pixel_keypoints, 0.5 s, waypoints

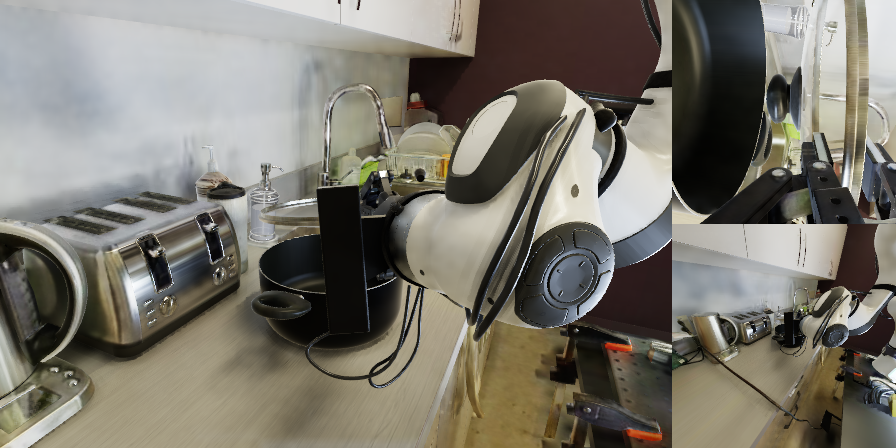R 35 -7 583, -30 -11 95, -8 -99 -14, 18. Camera 396, 0 -94 -33

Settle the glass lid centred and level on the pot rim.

R556565544520548533519528538
